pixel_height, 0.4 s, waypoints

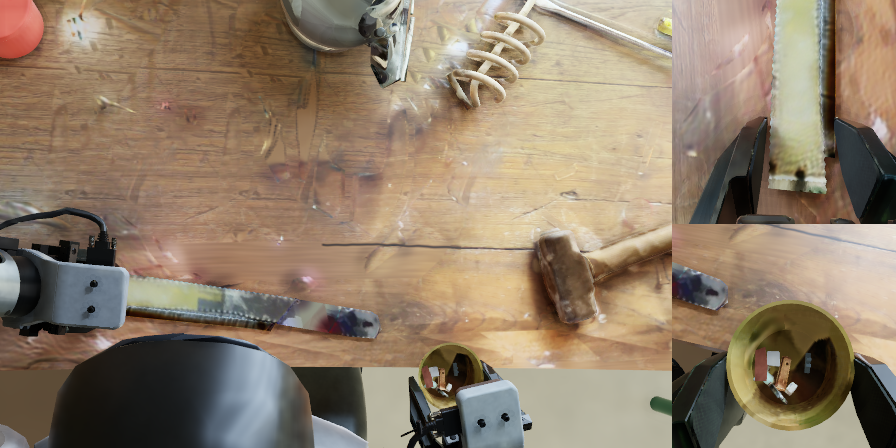R 225 812 -106, -14 72 68, 98 1 19, 60. L -89 841 -25, 57 82 -7, -11 -1 -99, 39. Camera 853, 15 99 5, 99 -15 0

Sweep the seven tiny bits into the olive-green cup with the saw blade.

R453358041500501499486 L106293012500500500497
